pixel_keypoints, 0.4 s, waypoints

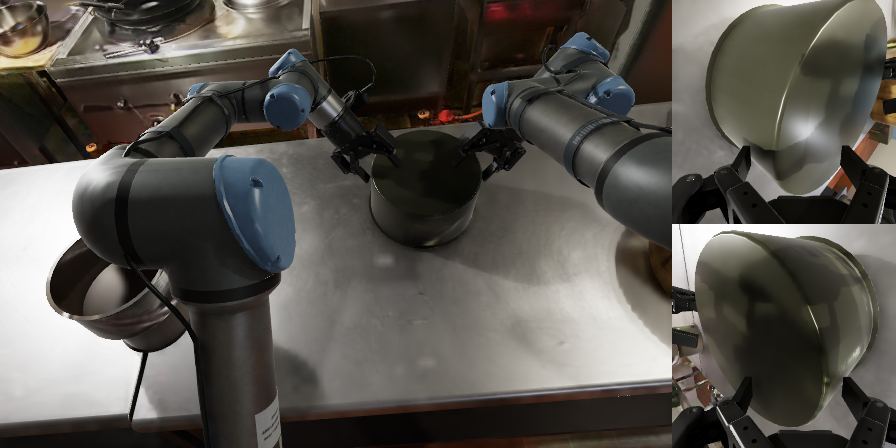R 286 -113 929, -54 64 55, 82 26 51, 88. L 107 -112 949, 67 63 39, 66 -27 -70, 88. Camera 827, -10 -62 -78

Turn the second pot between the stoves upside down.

R670358507612409503644433503 L515366505567410503532436503
